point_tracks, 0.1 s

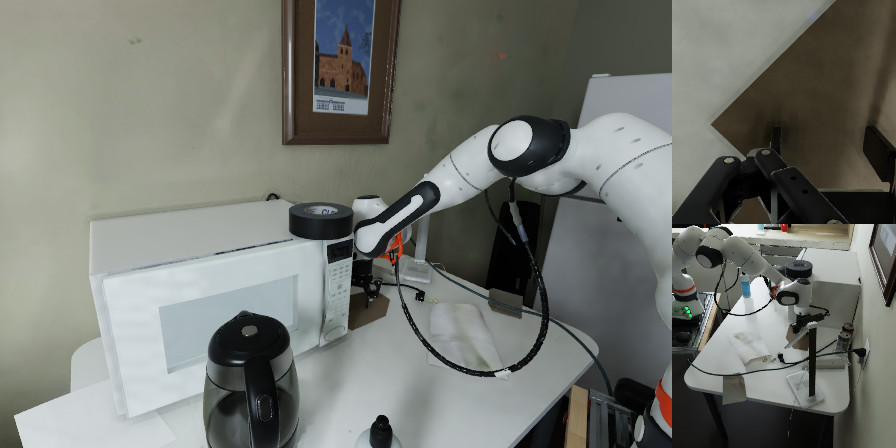R 66 249 1028, -5 94 33, 96 14 -24, 64. Camera 551, 4 -95 -30
0: (360.0, 268.9, 0.988)
1: (344.3, 300.5, 1.038)
2: (370.1, 305.7, 1.018)

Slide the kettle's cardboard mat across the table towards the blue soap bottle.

0: (364.6, 279.2, 0.979)
1: (349.2, 311.3, 1.027)
2: (375.2, 316.6, 1.005)
